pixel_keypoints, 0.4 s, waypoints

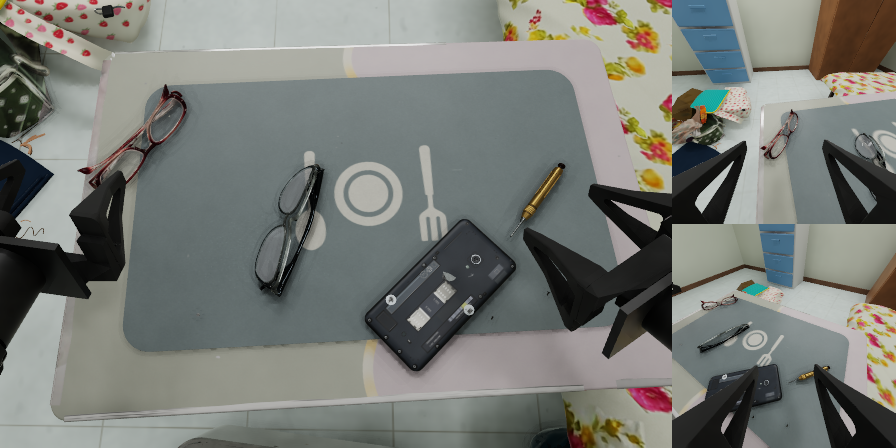R 186 -3 384, -48 -59 65, 85 -51 16, 65. L -230 -37 408, 13 -77 62, 99 13 -5, 89. Camera 494, -2 -29 -96

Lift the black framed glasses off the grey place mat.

R841538551647539520693408544 L149618500
